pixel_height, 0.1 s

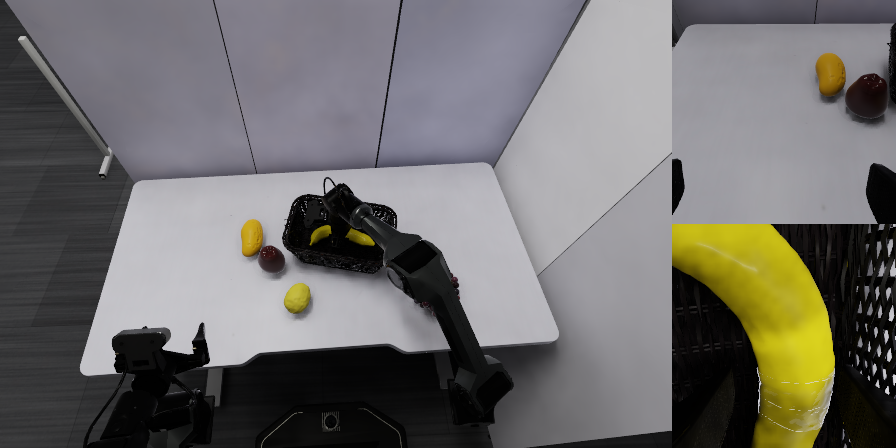R 18 896 556, 4 98 19, 21 -20 96, 57. L -310 698 208, -10 51 86, 100 6 8, 100. Camera 925, 0 84 55, 100 0 0

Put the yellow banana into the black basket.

R342222094509500506501 L173333226
